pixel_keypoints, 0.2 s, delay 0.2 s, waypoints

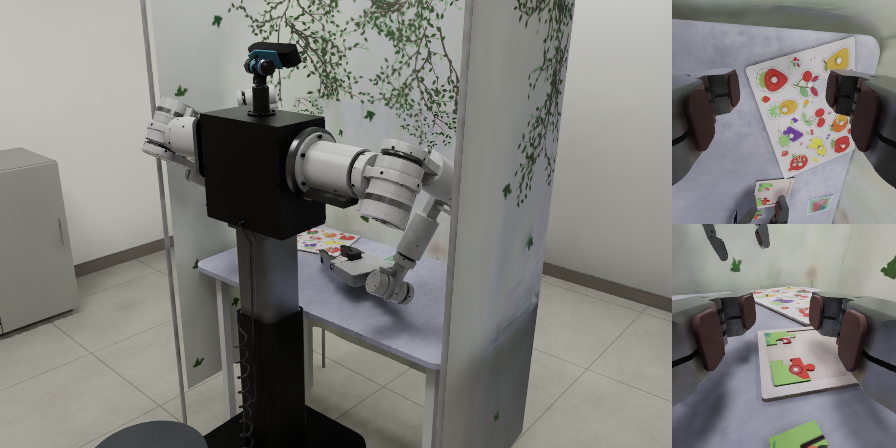R -11 98 2136, -46 -22 86, 89 -13 44, 68. L -237 -41 2305, 17 84 52, 64 -49 59, 102. Camera 869, 0 -94 -34

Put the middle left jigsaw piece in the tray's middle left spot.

R525574473495561474521555476 L429442500448472500425496500
